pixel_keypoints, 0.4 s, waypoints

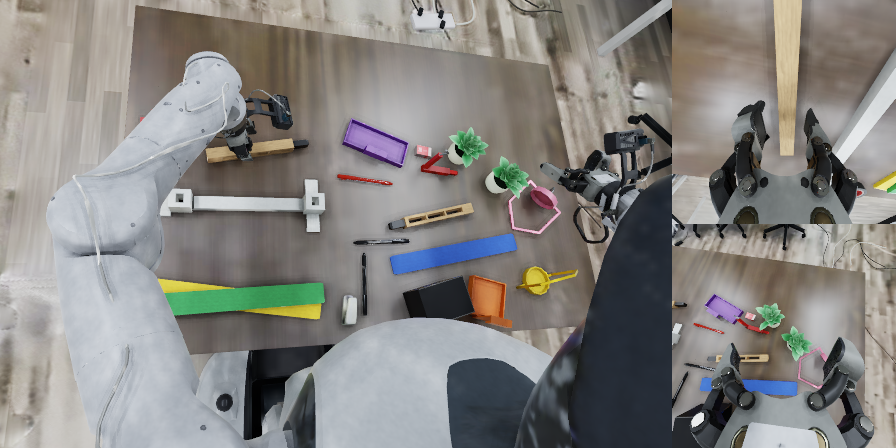R 479 -134 817, -34 -66 67, 94 -18 31, 121. L -207 -177 887, 0 18 98, 24 95 -17, 50. Camera 875, 26 -24 -94

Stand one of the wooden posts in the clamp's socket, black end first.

L398357520414409518408372517
